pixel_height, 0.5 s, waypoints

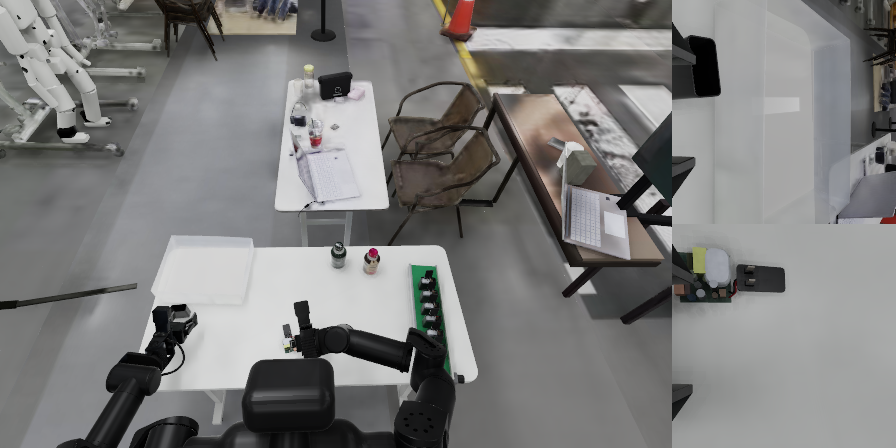R -70 1248 462, -9 93 37, 97 0 24, 72. L -507 1225 539, 1 52 85, 100 0 -2, 69. Camera 1307, 2 78 62, 100 -3 0

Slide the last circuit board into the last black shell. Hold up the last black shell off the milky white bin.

R293337052497497499501 L180315081501493500501
